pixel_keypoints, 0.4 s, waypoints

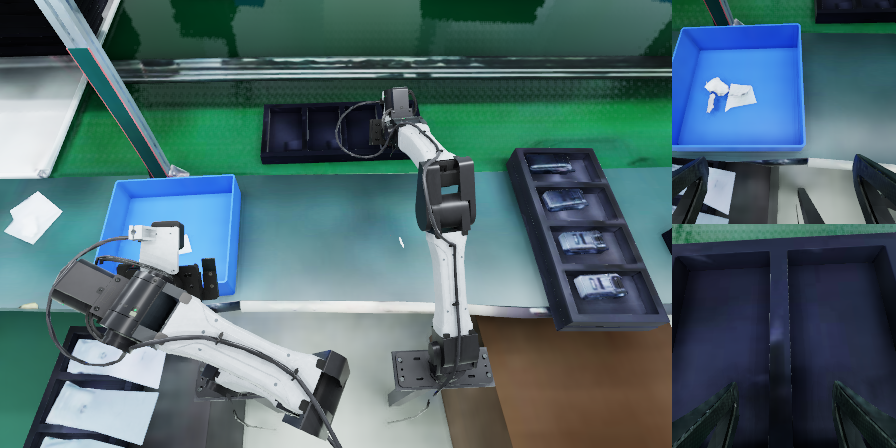R 143 -263 1086, -5 -22 97, 100 -2 5, 64. L -268 75 650, -11 -26 96, 99 -6 9, 98. Camera 859, 1 -50 -86

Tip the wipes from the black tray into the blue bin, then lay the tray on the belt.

R566367402540369415574368413 L322610500381561500311568500
